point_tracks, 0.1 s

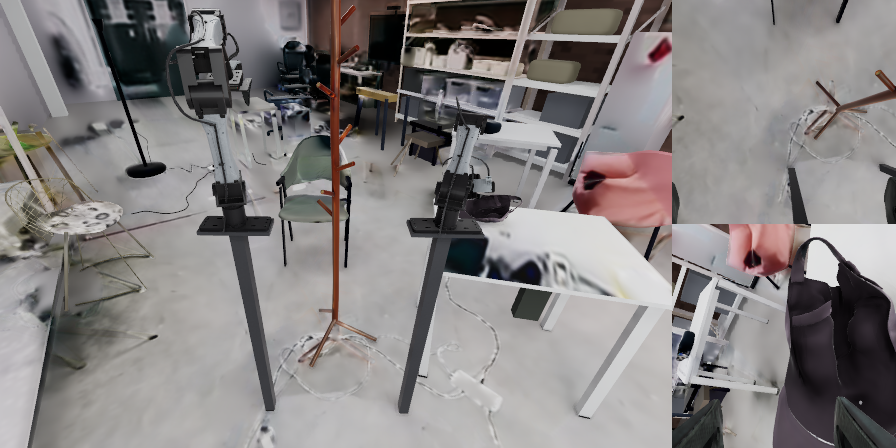R 613 -152 1354, 80 2 60, 1 100 -4, 56. L -336 -397 1024, 0 51 86, 100 3 -1, 98. Camera 1518, 1 -85 -53
0: (463.7, 186.1, 1.282)
1: (479.1, 179.7, 1.355)
2: (479.6, 197.4, 1.352)
10: (220.5, 66.4, 0.921)
11: (250.3, 101.5, 1.023)
12: (214.0, 100.8, 1.025)

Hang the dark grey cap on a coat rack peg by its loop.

0: (466.2, 186.0, 1.301)
1: (480.4, 179.6, 1.377)
2: (481.4, 196.6, 1.374)
10: (220.5, 66.4, 0.921)
11: (250.3, 101.5, 1.023)
12: (214.0, 100.7, 1.025)
